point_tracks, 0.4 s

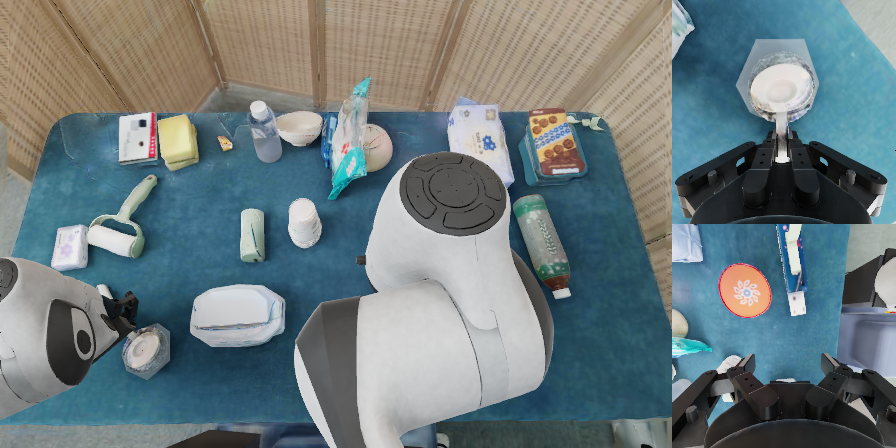R 73 98 564, -1 37 93, 2 93 -37, 85. L -412 199 769, 0 39 92, -72 64 -27, 10. Camera 830, 1 -37 -93
0: (400.7, 271.4, 0.452)
1: (384.7, 257.7, 0.583)
2: (389.4, 331.0, 0.545)
10: (88.4, 315.4, 0.658)
11: (117.2, 331.8, 0.765)
12: (130.4, 321.0, 0.773)

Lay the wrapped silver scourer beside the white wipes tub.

0: (400.7, 271.3, 0.452)
1: (384.7, 257.7, 0.583)
2: (389.5, 331.1, 0.545)
10: (89.4, 316.1, 0.659)
11: (120.0, 329.4, 0.768)
12: (128.9, 322.1, 0.773)
